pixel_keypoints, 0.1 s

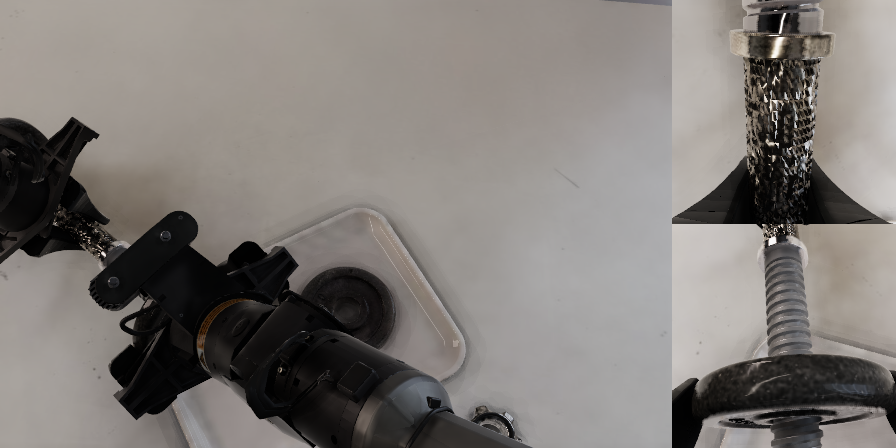R -127 76 602, -46 -1 89, 68 -64 35, 94. L -239 2 681, 36 29 89, 57 -82 4, 23. Camera 647, 0 -48 -88

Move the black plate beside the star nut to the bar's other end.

R412686467315706476396591464 L150437497254487498242513500
